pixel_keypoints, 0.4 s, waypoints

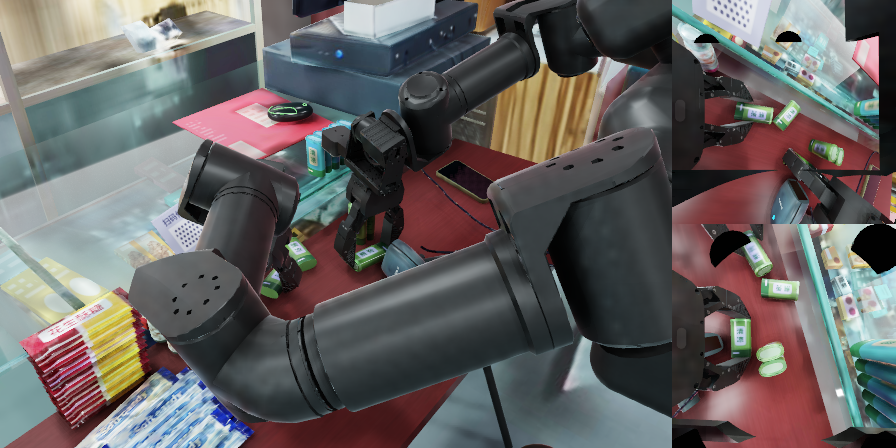R 57 55 1112, -6 76 65, 82 -33 46, 77. L -105 94 1023, 4 48 88, 96 21 -17, 41. Camera 694, 0 -82 -57

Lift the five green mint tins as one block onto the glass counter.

R539403464512499468552476466 L431547480463606474439588484
